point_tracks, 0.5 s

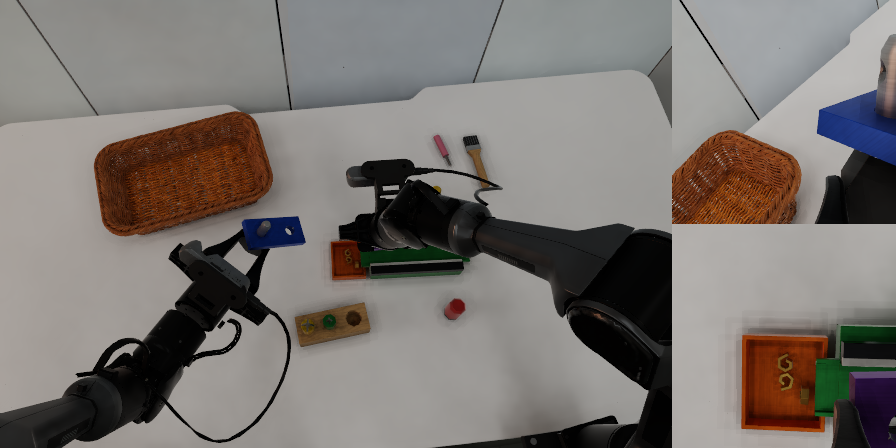R 72 18 797, -6 16 99, 99 -7 7, 40. L -119 32 696, 44 -65 62, 78 61 9, 34. Camera 846, 0 -38 -92
0: (394.9, 223.3, 0.679)
1: (363.0, 237.0, 0.795)
2: (400.4, 234.2, 0.799)
10: (196.3, 314.0, 0.622)
11: (265.2, 259.4, 0.698)
12: (234.1, 235.6, 0.694)

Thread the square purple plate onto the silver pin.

0: (376.1, 198.9, 0.554)
1: (327.2, 220.7, 0.658)
2: (340.1, 215.8, 0.667)
10: (196.4, 314.0, 0.622)
11: (255.6, 251.9, 0.697)
12: (244.0, 243.1, 0.695)
